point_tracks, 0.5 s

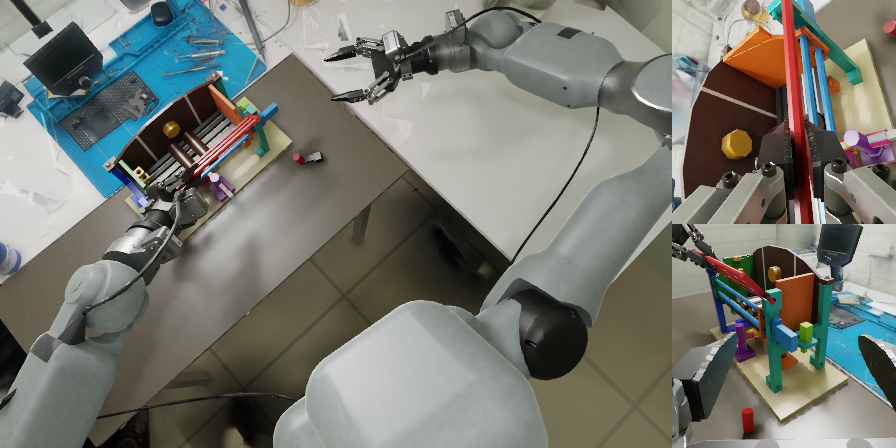R -9 -264 965, -97 20 12, -16 -95 26, 80. L -247 -96 932, 19 -65 73, 54 69 48, 8. Camera 1074, 0 -26 -96
0: (395.9, 63.8, 0.951)
1: (335.3, 103.6, 0.952)
2: (326.6, 55.3, 0.978)
10: (167.2, 213.0, 0.844)
11: (201.1, 175.3, 0.939)
12: (190.5, 163.5, 0.926)

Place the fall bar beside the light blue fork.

0: (396.0, 63.6, 0.951)
1: (335.3, 103.4, 0.952)
2: (326.7, 55.1, 0.978)
10: (152.7, 198.4, 0.834)
11: (196.4, 170.2, 0.932)
12: (188.4, 161.5, 0.928)
